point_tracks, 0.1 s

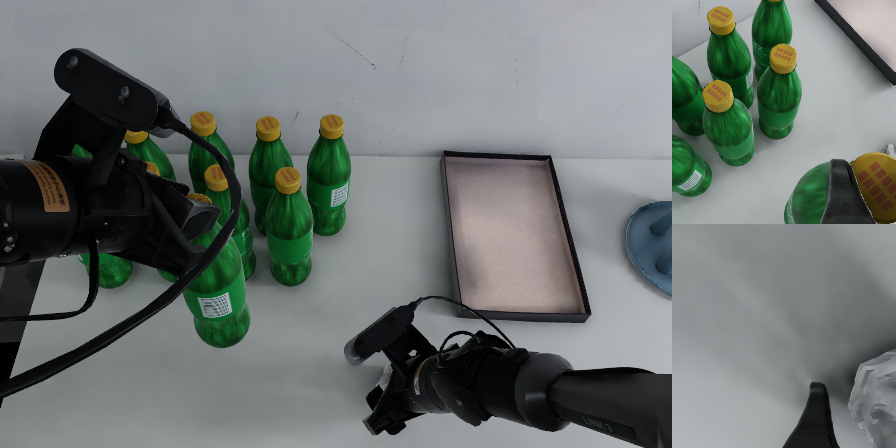R 75 209 713, -24 33 91, 77 -51 38, 56. L -114 -13 441, 41 -3 91, 80 50 -34, 27. Camera 721, 5 -56 -83
0: (433.1, 383.3, 0.603)
1: (373.2, 409.3, 0.698)
2: (417.1, 372.1, 0.727)
10: (57.3, 208.3, 0.331)
11: (211.1, 222.5, 0.433)
12: (167.9, 192.6, 0.449)

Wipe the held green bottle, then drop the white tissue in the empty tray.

0: (433.9, 381.8, 0.604)
1: (376.4, 403.6, 0.702)
2: (414.2, 372.4, 0.726)
10: (57.3, 208.3, 0.331)
11: (198.3, 213.6, 0.438)
12: (180.1, 201.0, 0.444)
